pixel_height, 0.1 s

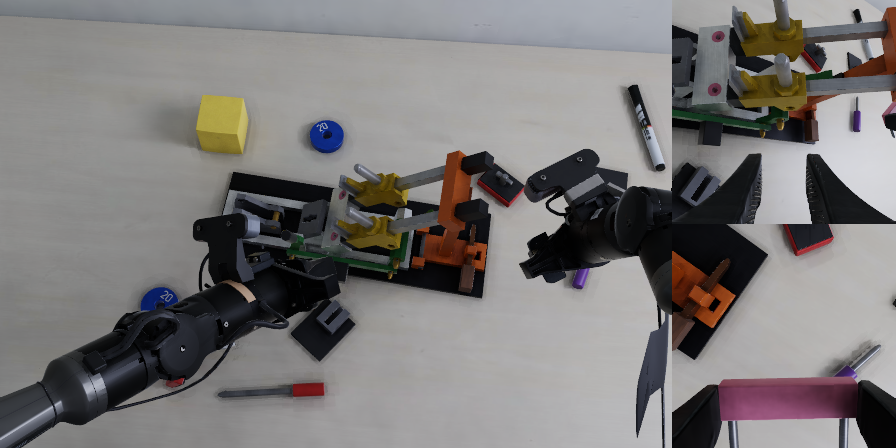R 275 824 340, -9 95 28, 90 -5 44, 71. L -25 768 286, 61 59 54, 76 -63 -17, 25. Camera 951, 0 91 41, 100 0 0

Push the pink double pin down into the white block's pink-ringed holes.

R556257156509483501459 L318264216497514498501
